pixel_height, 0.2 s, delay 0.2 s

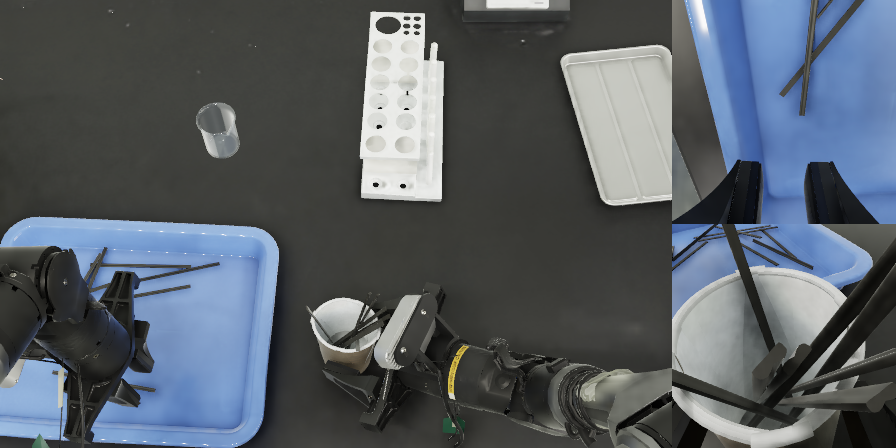R -14 819 307, -82 41 40, 45 2 89, 54. L -231 778 256, 11 99 -3, 16 1 99, 19. Camera 862, -3 87 48, 100 4 0

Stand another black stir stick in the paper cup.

R352343044500500500499 L129369068505507512501
